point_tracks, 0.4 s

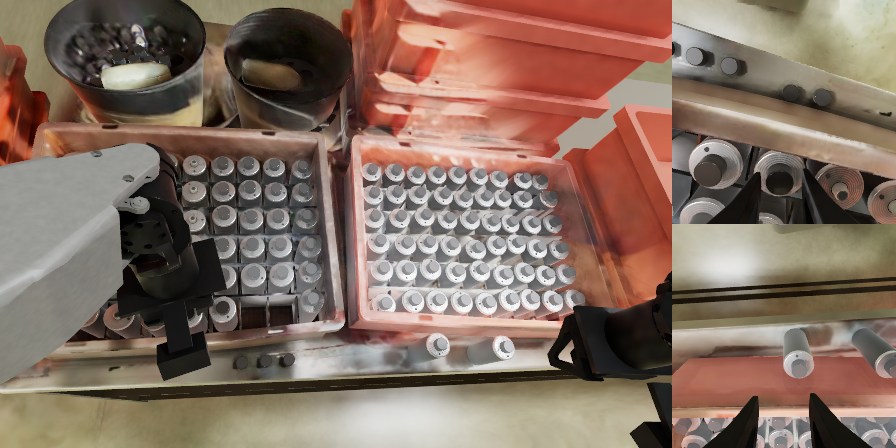R 279 160 467, -19 49 85, -98 -10 -17, 31. L -184 106 475, -12 61 78, -92 23 -32, 25. Camera 602, 20 -43 -88
0: (657.7, 332.2, 0.364)
1: (586.3, 357.9, 0.471)
2: (549.0, 356.2, 0.462)
10: (163.6, 258.1, 0.381)
11: (166.2, 316.6, 0.467)
12: (204.3, 305.7, 0.482)

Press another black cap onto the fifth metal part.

0: (657.7, 332.1, 0.364)
1: (586.7, 357.8, 0.471)
2: (548.5, 356.1, 0.462)
10: (122.6, 239.9, 0.316)
11: (135.6, 311.4, 0.403)
12: (181.9, 298.5, 0.418)
